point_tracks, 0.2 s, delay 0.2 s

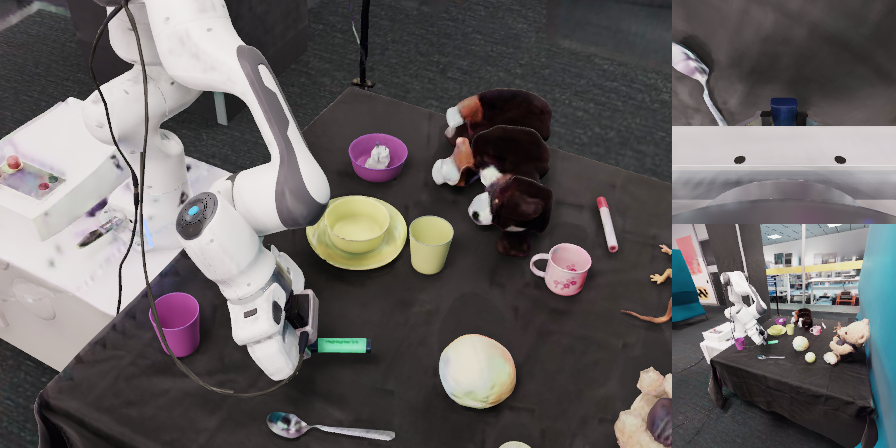R -49 175 1146, 46 68 57, 2 -65 76, 23. Camera 982, 0 -73 -68
0: (262.4, 290.5, 1.078)
1: (302.9, 351.8, 1.130)
2: (304.4, 329.7, 1.163)

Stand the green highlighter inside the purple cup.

0: (259.7, 285.0, 1.078)
1: (300.3, 339.3, 1.142)
2: (301.1, 328.9, 1.156)
